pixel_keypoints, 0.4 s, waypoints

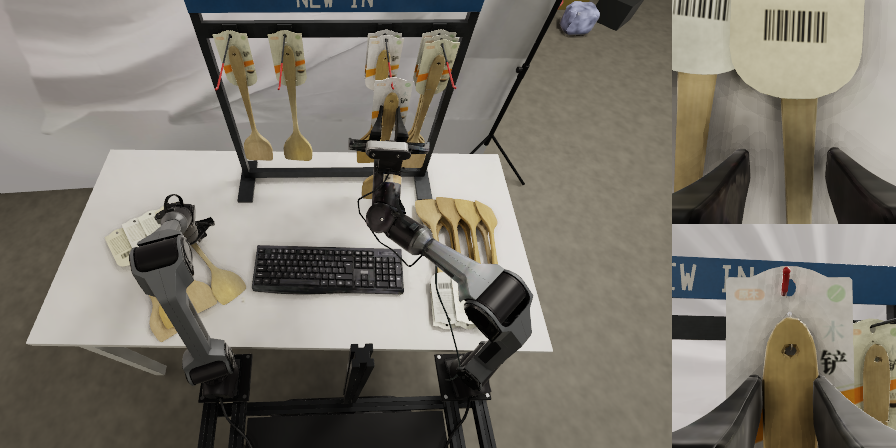R 113 -230 762, 6 -99 12, 100 6 -4, 27. L -445 57 1117, -25 37 90, 74 -53 42, 45. Camera 1016, 0 -51 -86

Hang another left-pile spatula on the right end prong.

R550419504548336506557337508 L352509502365522500349536504
